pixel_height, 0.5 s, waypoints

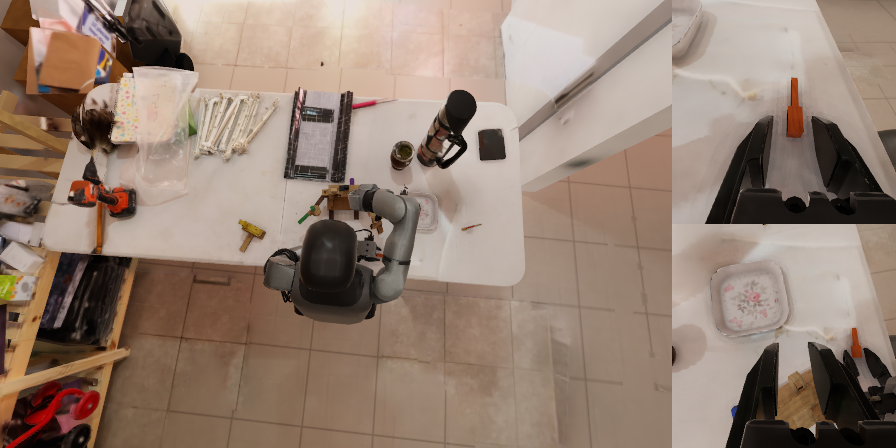R 185 900 230, 58 80 -14, -28 3 -96, 23. L 149 1039 110, 86 48 -18, -19 -3 -98, 32. Camera 1044, -1 98 21, 100 1 0

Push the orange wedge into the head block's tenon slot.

R394214144500500500501 L378255004500500500468
